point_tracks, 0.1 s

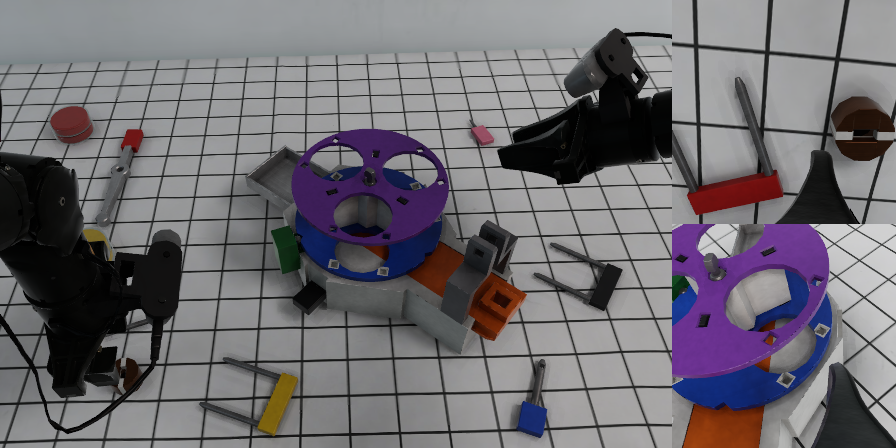R 182 -76 609, -75 6 65, 54 -51 67, 34. L -216 122 577, 2 63 77, 10 77 -63, 49. Camera 581, -2 -63 -77
0: (645.0, 128.9, 0.530)
1: (506.6, 160.6, 0.591)
2: (524.7, 137.8, 0.627)
10: (64.2, 281.4, 0.484)
11: (105.4, 384.8, 0.555)
12: (115.3, 320.2, 0.598)

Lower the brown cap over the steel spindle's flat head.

0: (645.0, 129.0, 0.530)
1: (506.6, 160.6, 0.591)
2: (524.7, 137.9, 0.627)
10: (65.1, 282.7, 0.486)
11: (105.5, 386.6, 0.556)
12: (115.6, 321.4, 0.600)
